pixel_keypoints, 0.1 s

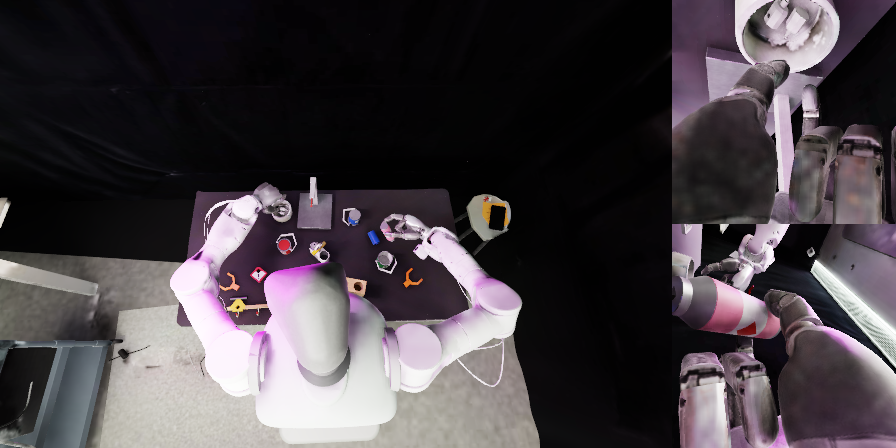R 190 21 1142, -98 22 -3, 18 72 -67, 29, tips -42 -78 194, -40 -121 199, -24 -81 96, -2 -80 90, 17 -88 80. L -240 -87 1296, 15 17 97, 40 -91 10, 21, tips -42 80 186, -40 115 191, -24 86 93, -4 87 86, 15 92 76. Camera 1267, 2 -36 -93

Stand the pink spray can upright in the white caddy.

R580498500549505492551511508t500501500i500501500 L435459500448461500442478500i500499500r500500500
